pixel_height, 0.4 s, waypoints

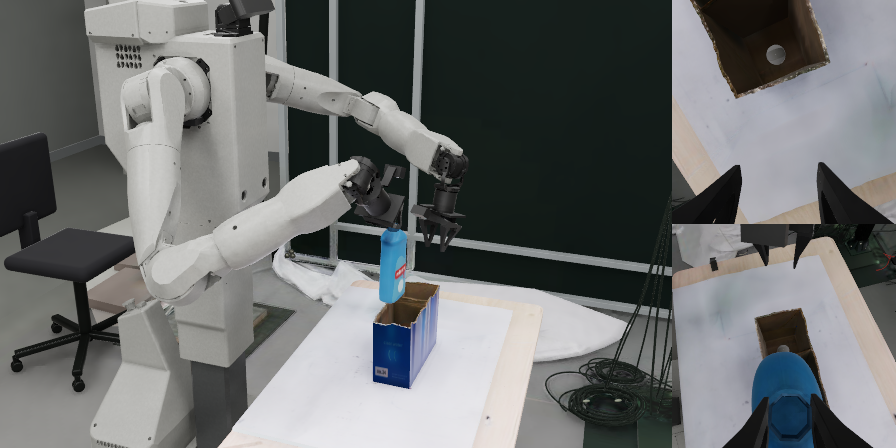R 130 581 1591, 41 71 58, 82 0 -58, 25. L 258 708 1783, -17 97 -17, -70 0 72, 44. Camera 965, 0 34 94, 100 0 0

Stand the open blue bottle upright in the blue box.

R400224387500498500490 L435245256501499500502
